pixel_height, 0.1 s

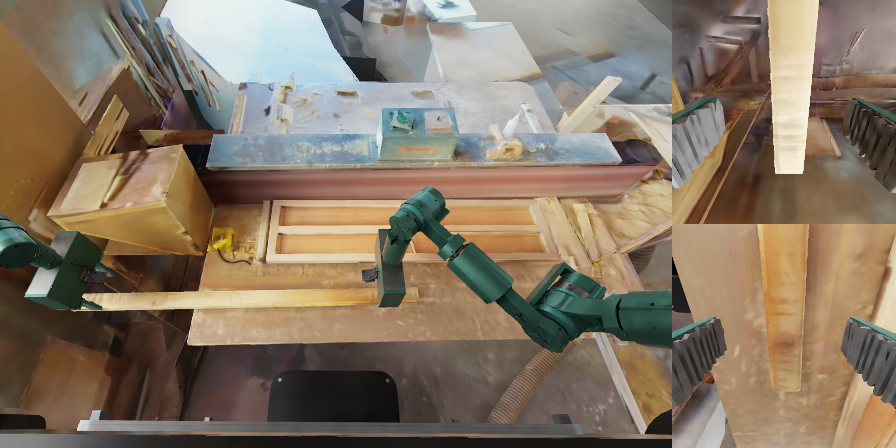R 119 770 295, 0 100 0, 0 0 100, 80. L -583 770 287, 0 100 0, 1 0 -100, 80. Base. Camera 852, 0 85 53, 100 -1 0

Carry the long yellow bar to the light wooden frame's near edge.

R381288076 L102290078500500500500 B500500500
